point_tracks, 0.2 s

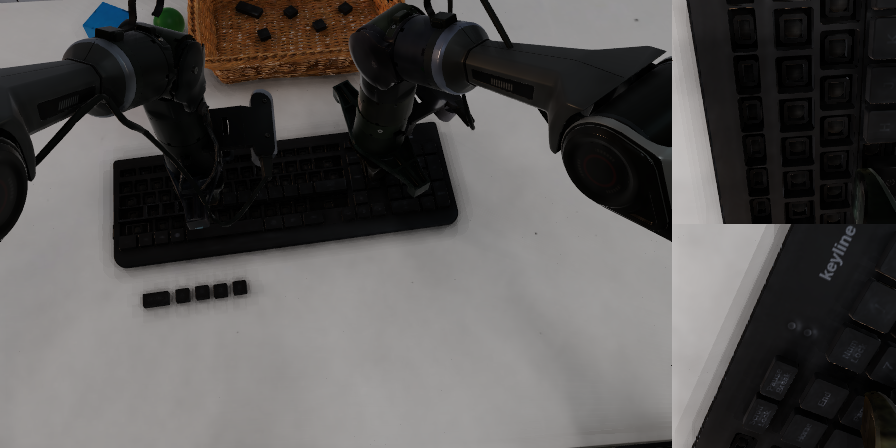R 51 -70 757, -1 43 91, 54 76 -35, 3. L -153 -41 724, -1 45 89, 15 88 -45, 13. Camera 684, 0 -44 -90
0: (384.1, 111.1, 0.649)
1: (371.5, 161.4, 0.762)
2: (382.0, 174.9, 0.753)
10: (186.9, 130.3, 0.617)
11: (208.6, 201.6, 0.717)
12: (207.1, 177.7, 0.731)

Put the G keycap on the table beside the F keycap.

0: (384.0, 127.1, 0.675)
1: (371.3, 173.6, 0.787)
2: (381.6, 186.9, 0.779)
10: (185.7, 125.7, 0.611)
11: (207.2, 193.9, 0.713)
12: (206.3, 179.5, 0.722)
